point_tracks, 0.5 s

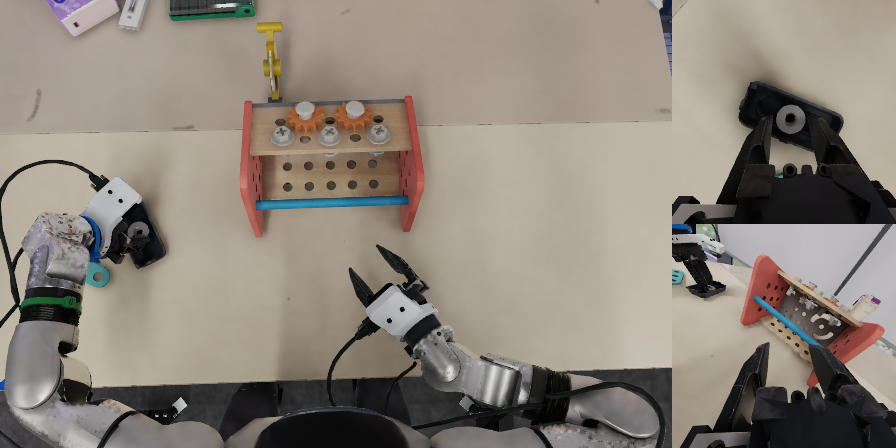R 43 51 731, -56 -70 44, 71 -68 -18, 45. L -311 11 846, 25 -6 97, 77 62 -16, 39. Camera 847, 1 -26 -97
0: (424.4, 333.2, 0.678)
1: (350.5, 278.3, 0.737)
2: (385.5, 246.0, 0.726)
10: (80.3, 237.8, 0.730)
11: (148.7, 243.3, 0.841)
12: (121.5, 219.7, 0.851)

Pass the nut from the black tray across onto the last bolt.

0: (418.1, 317.8, 0.676)
1: (340.9, 267.4, 0.732)
2: (374.2, 232.0, 0.718)
10: (81.1, 237.3, 0.730)
11: (140.3, 235.0, 0.844)
12: (131.1, 227.0, 0.848)
